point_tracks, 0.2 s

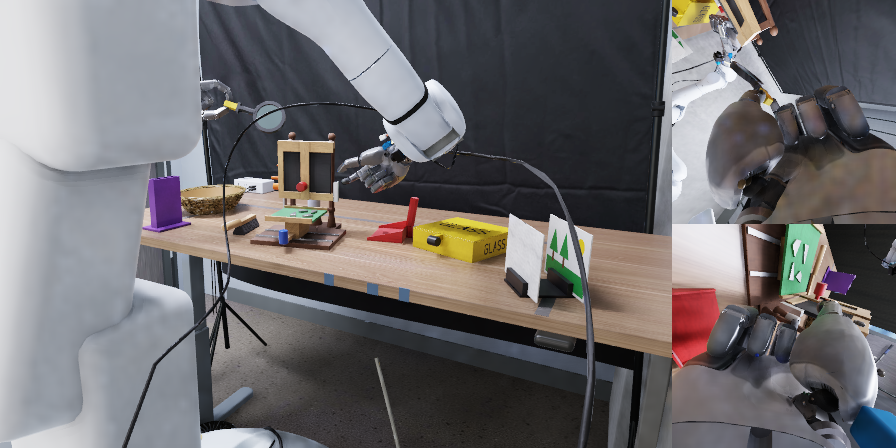R 19 -117 1262, -92 38 0, -19 -46 -87, 42, tips -49 -140 237, -46 -189 236, -20 -146 137, 1 -147 132, 19 -153 122. L -260 -287 1224, 95 27 16, 25 -95 17, 12, tips -30 159 229, -31 179 230, -8 146 136, 12 148 131, 31 154 121. Camera 336, 1 -97 -23
0: (388.3, 158.5, 1.261)
1: (345.7, 183.5, 1.288)
2: (341.3, 170.2, 1.235)
3: (-0.049, -0.140, 0.237)
4: (-0.046, -0.189, 0.236)
5: (-0.020, -0.146, 0.137)
6: (0.001, -0.147, 0.132)
7: (0.019, -0.153, 0.122)
10: (178.5, 89.2, 1.205)
11: (230.1, 99.0, 1.227)
12: (226.3, 111.0, 1.221)
13: (-0.030, 0.159, 0.229)
14: (-0.031, 0.179, 0.230)
15: (-0.008, 0.146, 0.136)
16: (0.012, 0.148, 0.131)
17: (0.031, 0.154, 0.121)

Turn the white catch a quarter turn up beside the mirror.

0: (392.2, 156.9, 1.260)
1: (349.7, 182.4, 1.288)
2: (345.1, 168.4, 1.232)
4: (-0.046, -0.188, 0.236)
10: (178.6, 89.2, 1.205)
11: (229.4, 101.2, 1.226)
12: (227.0, 108.8, 1.223)
14: (-0.030, 0.179, 0.230)
